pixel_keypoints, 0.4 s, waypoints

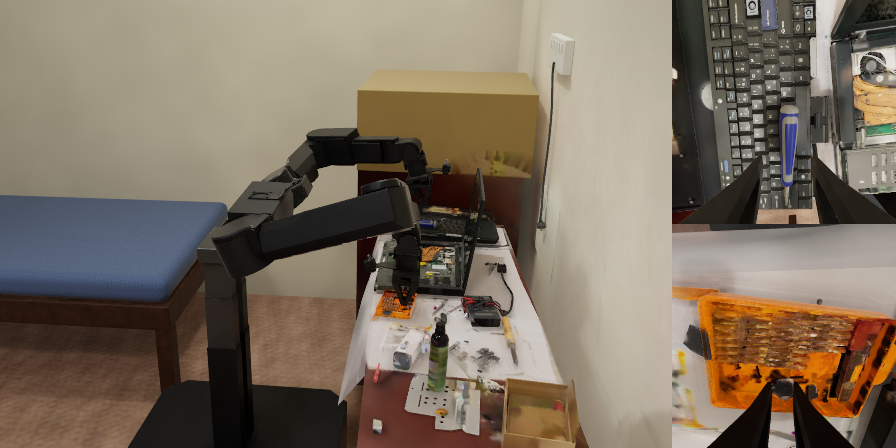R 172 191 1754, -3 94 35, 14 -34 93, 16. L 278 -73 2175, 28 92 29, -27 36 -89, 37. Base. Camera 807, 0 -94 -34

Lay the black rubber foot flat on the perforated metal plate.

R572544499569613503569608495 L579411500587471498590460502 B500500500
